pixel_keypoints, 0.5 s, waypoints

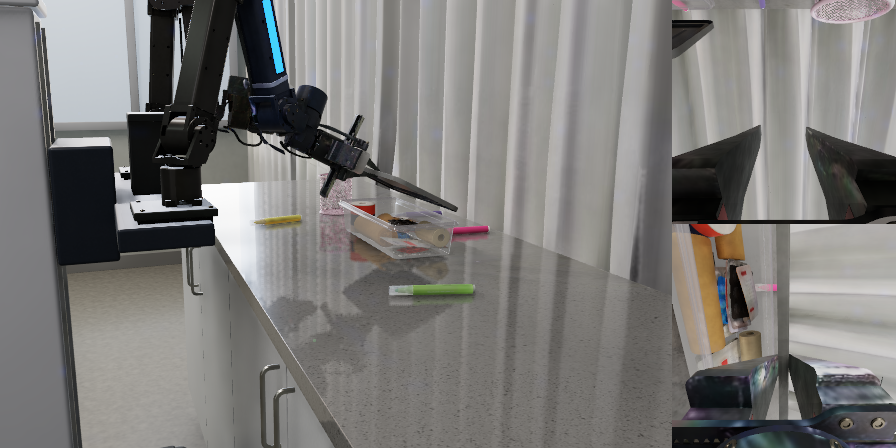R 76 -102 1267, 85 39 36, 43 -90 -4, 9. L -63 -223 1518, 93 12 34, -31 -20 93, 39. Camera 311, 0 -98 -20

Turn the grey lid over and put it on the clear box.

R483404503537436504540422503 L424347500470359502477361498
